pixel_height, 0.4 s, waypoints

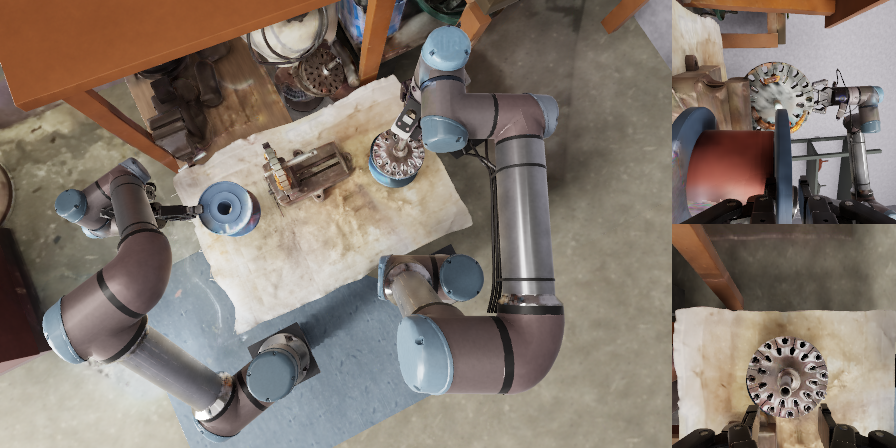R 184 911 397, 0 100 1, 42 1 -91, 51. L -367 1064 215, 99 -11 11, -10 -99 -8, 20. Camera 1559, 0 99 16, 100 0 0

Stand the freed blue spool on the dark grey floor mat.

R413124646500500500499 L161244492501532498480
